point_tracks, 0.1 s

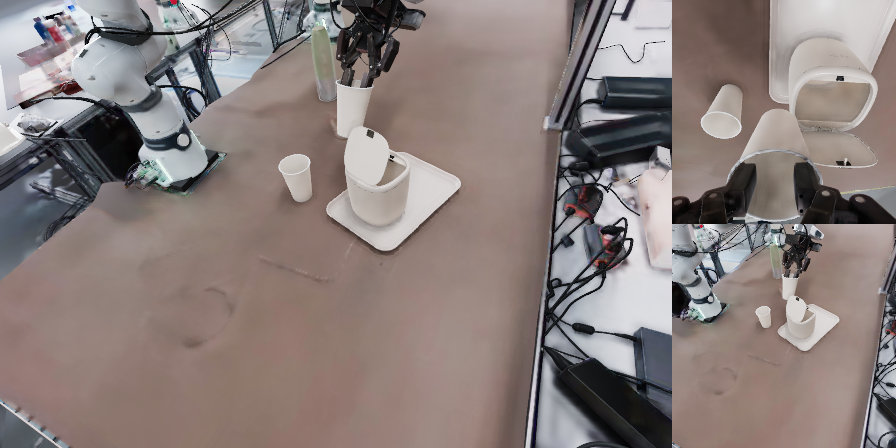R 39 -284 741, -27 90 33, 75 41 -51, 32. Camera 651, -12 -66 -75
0: (371.7, 26.9, 0.701)
1: (345.1, 86.5, 0.755)
2: (364.4, 91.8, 0.728)

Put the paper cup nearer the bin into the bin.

0: (409.6, 38.8, 0.679)
1: (376.9, 98.0, 0.731)
2: (397.4, 104.8, 0.703)
